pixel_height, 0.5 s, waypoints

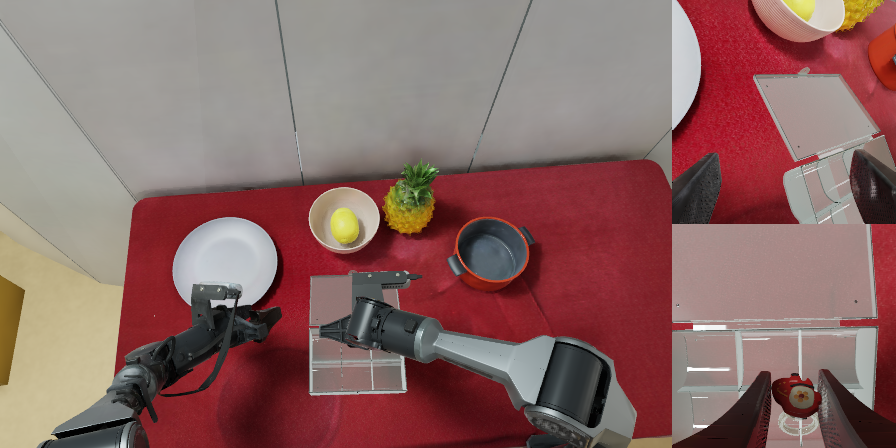R 37 914 245, 1 98 22, 100 -1 3, 24. L -155 894 275, 59 59 54, 79 -57 -24, 71. Camera 1024, -2 89 45, 100 2 0

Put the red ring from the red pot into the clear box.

R358338109502499500495 L261312130499499500501
